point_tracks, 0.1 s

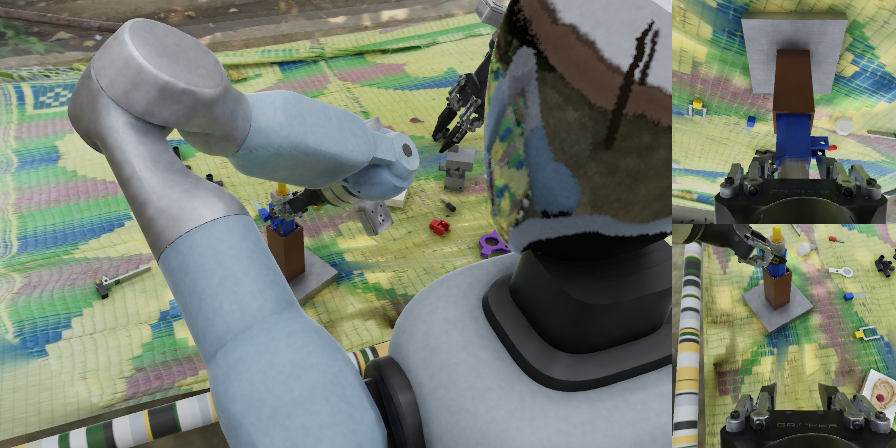R 180 -145 1095, -50 68 53, -17 -68 71, 44. L -88 -30 1093, -50 16 85, -72 47 -51, 51. Camera 883, 0 -75 -66
0: (483.4, 84.7, 1.032)
1: (445.5, 151.3, 1.073)
2: (434.9, 129.7, 1.118)
10: (317.7, 192.3, 0.991)
11: (269.0, 216.1, 1.075)
12: (300.0, 197.4, 1.111)

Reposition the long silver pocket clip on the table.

0: (483.3, 84.7, 1.032)
1: (445.5, 151.3, 1.073)
2: (434.8, 129.7, 1.118)
10: (320.7, 191.8, 0.983)
11: (271.1, 216.0, 1.066)
12: (302.6, 197.0, 1.103)
